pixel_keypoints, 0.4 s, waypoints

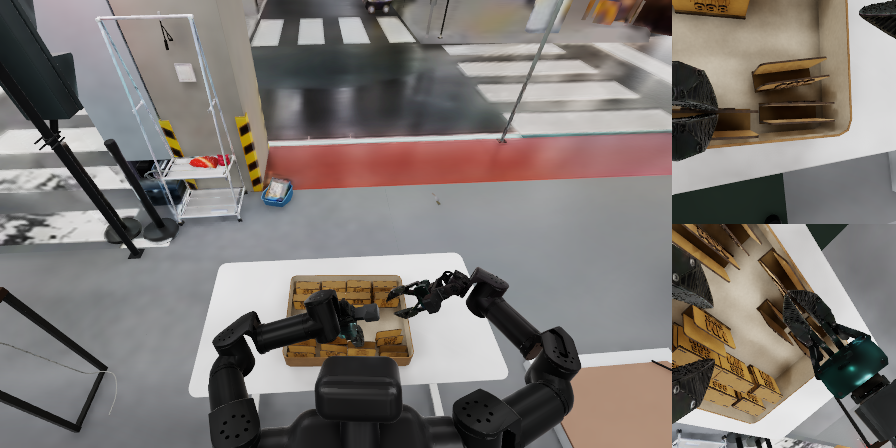R 200 297 1132, -73 44 52, -50 -87 3, 49. L 93 426 1141, 40 65 65, -4 72 -69, 3. Camera 1249, -1 -69 -72

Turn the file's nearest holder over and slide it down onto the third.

R585609506561638505550609500 L506636460526660457525655451
